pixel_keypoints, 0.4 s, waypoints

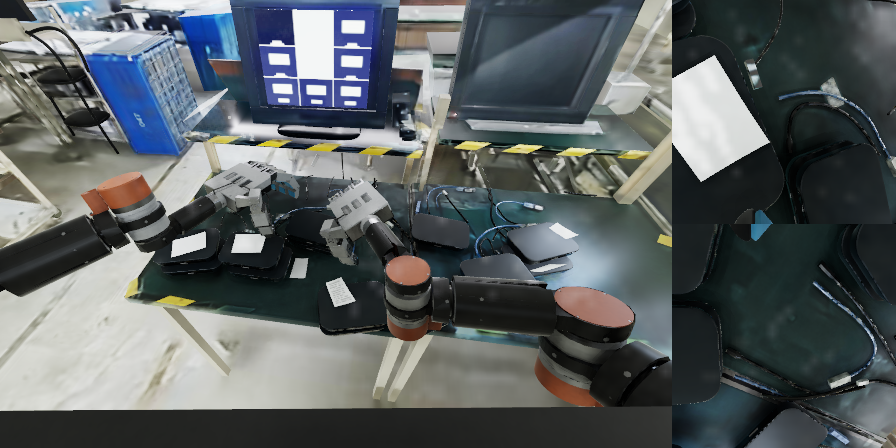R 50 45 720, 36 66 65, -21 74 -64, 124, tips -101 -39 148, -154 -187 135, -123 -203 134, -96 -222 131. L -173 -17 778, 1 68 73, 4 -73 68, 122, tips -104 42 146, -145 187 137, -114 201 137, -83 215 136. Base. Head 0 47. Camera 679, -1 -68 -73

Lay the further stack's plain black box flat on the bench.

R503476500525493503515565496i500500500m500500500r500500500 L427438500440463503430523496t500500500i500500500m500500500r500500500 B513515500
